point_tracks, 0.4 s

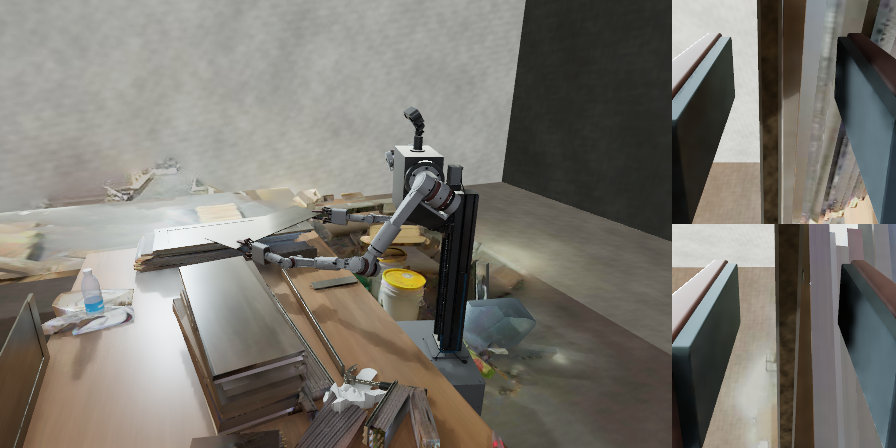R -120 -54 2491, -95 -9 28, 1 94 34, 31. L -451 101 2073, -77 -22 60, 0 94 35, 31. Base. Head 0 35. Camera 949, 0 -94 -34
0: (335.1, 216.3, 2.457)
1: (314.7, 210.2, 2.482)
2: (315.0, 218.7, 2.499)
10: (257.0, 252.0, 2.001)
11: (240.7, 250.3, 2.082)
12: (239.8, 240.4, 2.064)
base: (0.000, 0.000, 0.000)
head: (0.000, 0.610)

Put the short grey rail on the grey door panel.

0: (337.1, 216.5, 2.450)
1: (316.7, 210.2, 2.475)
2: (316.9, 218.8, 2.493)
10: (259.4, 251.7, 1.993)
11: (243.0, 250.0, 2.075)
12: (242.1, 239.9, 2.056)
base: (0.000, 0.000, 0.001)
head: (0.000, 0.608)
